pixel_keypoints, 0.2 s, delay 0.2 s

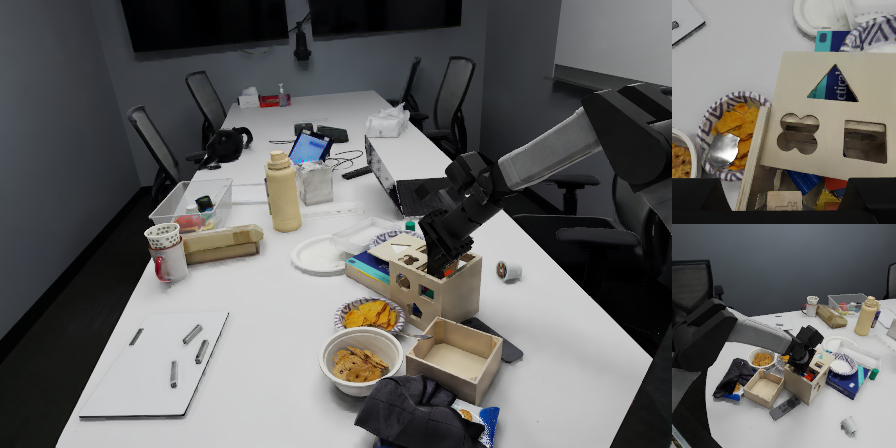R 204 95 902, -54 58 61, 63 -20 75, 27. Camera 618, -8 -90 -42

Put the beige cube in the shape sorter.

R643525499596578501604570496
